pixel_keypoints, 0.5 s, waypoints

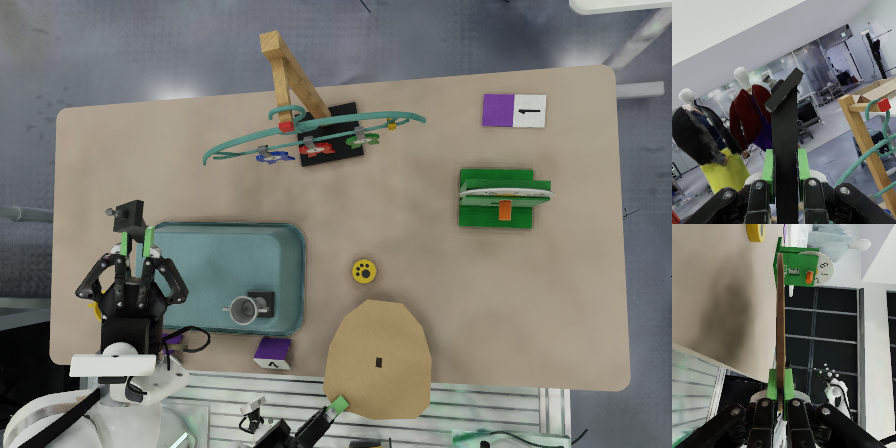R 9 323 774, 73 -68 6, -9 -18 -98, 7. L -253 14 549, 14 -97 -21, 97 9 22, 21. Camera 860, -19 -6 -98

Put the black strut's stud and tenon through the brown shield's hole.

R453873221516808311521805321 L299645500311517496295515504
